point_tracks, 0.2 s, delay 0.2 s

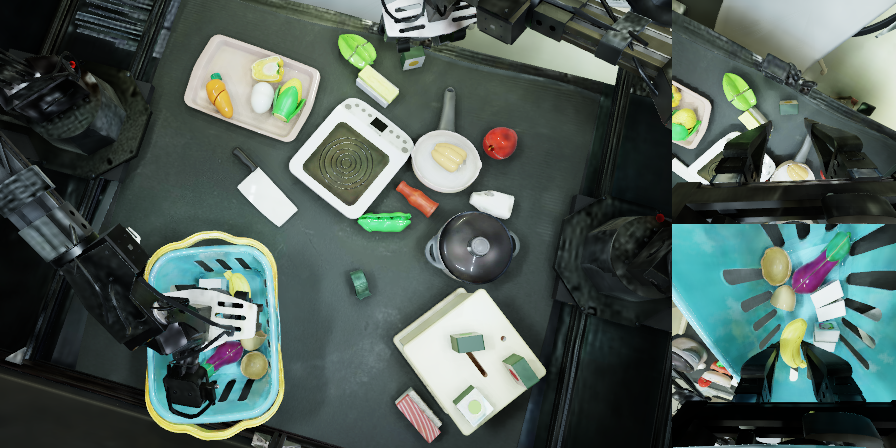R -153 123 663, 21 11 97, -97 -7 22, 30. L 137 -298 714, -4 -8 100, 98 -22 3, 49. Camera 750, -1 -14 -99
0: (196.0, 310.4, 0.546)
1: (252.0, 305.9, 0.657)
2: (221.8, 302.4, 0.668)
10: (438.8, 14.8, 0.595)
11: (438.4, 40.0, 0.715)
12: (398.3, 48.7, 0.713)

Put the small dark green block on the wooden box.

0: (179.0, 314.8, 0.475)
1: (242.2, 311.8, 0.586)
2: (218.1, 308.3, 0.595)
10: (433.6, 20.9, 0.622)
11: (435.5, 45.0, 0.742)
12: (396.2, 53.5, 0.741)
